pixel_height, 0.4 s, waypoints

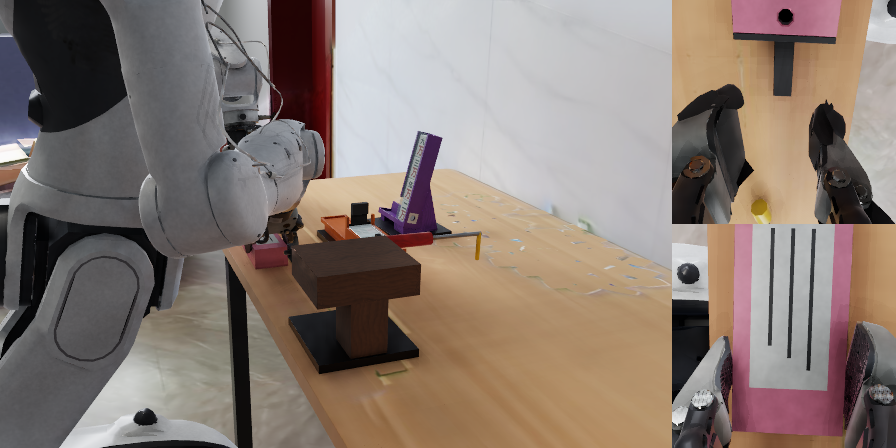R -124 415 1156, -21 78 59, 94 0 34, 64. L -175 379 1318, 11 96 -27, -94 1 -35, 35. Camera 442, 0 31 95, 100 0 0

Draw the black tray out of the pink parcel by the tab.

R266246026500500500459 L248205058492501497501
